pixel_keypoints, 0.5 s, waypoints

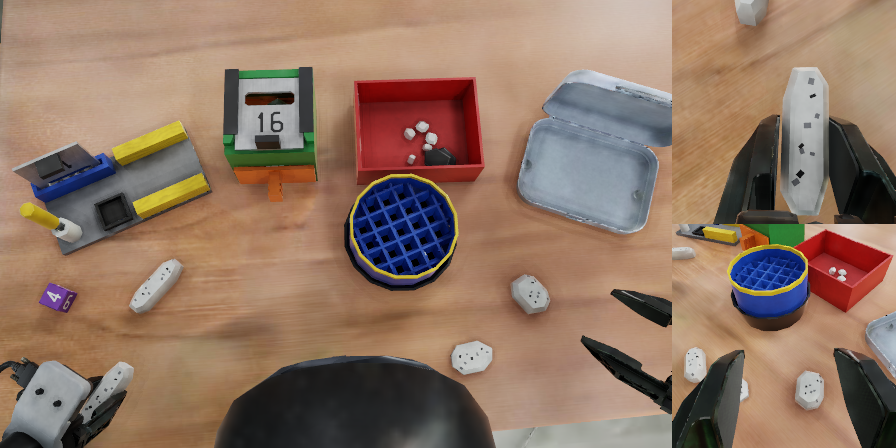R 251 89 527, -72 -44 53, 64 -72 28, 49. L -250 184 628, 35 -29 89, 85 50 -17, 24. Camera 689, 0 -25 -97

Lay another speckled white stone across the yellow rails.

R888762500750691499790600501 L240778510288644504269643490
